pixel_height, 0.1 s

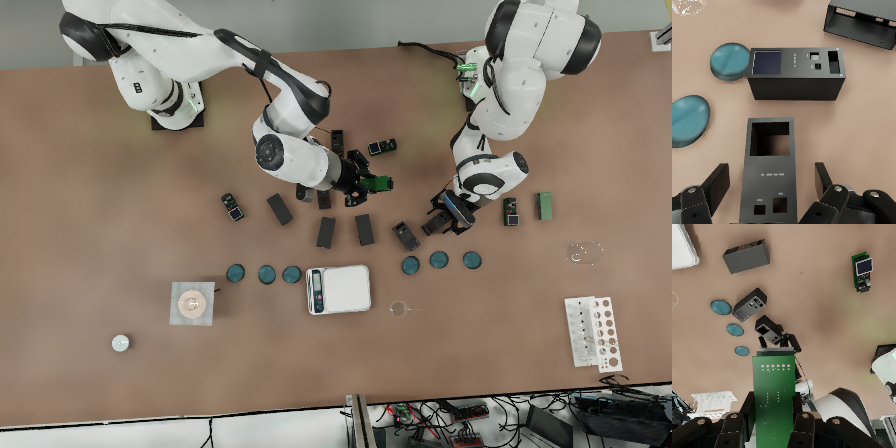R 91 1144 224, 61 79 -2, 3 0 100, 35. L 331 1496 169, -46 82 -35, -60 0 80, 74. Camera 1525, 0 99 11, 100 0 0

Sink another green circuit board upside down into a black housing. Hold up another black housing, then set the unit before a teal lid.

R371184382500500500465 L437222029500500500460
